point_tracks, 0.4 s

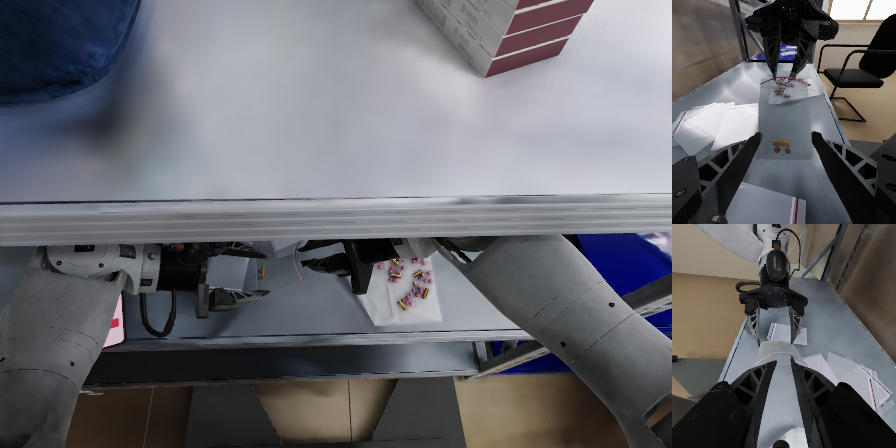R -50 51 625, -84 24 49, -3 -92 40, 24. L -123 82 661, 87 11 48, 15 87 -47, 67. Camera 668, 3 -47 -88
0: (371.1, 239.3, 0.566)
1: (304.6, 269.3, 0.617)
2: (304.7, 242.9, 0.634)
10: (187.6, 268.7, 0.603)
11: (264.2, 297.4, 0.640)
12: (261.1, 249.5, 0.681)

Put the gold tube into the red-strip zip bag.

0: (373.9, 238.9, 0.562)
1: (306.7, 268.2, 0.614)
2: (307.1, 241.8, 0.631)
10: (187.6, 268.8, 0.603)
11: (264.0, 293.6, 0.644)
12: (261.4, 253.0, 0.678)
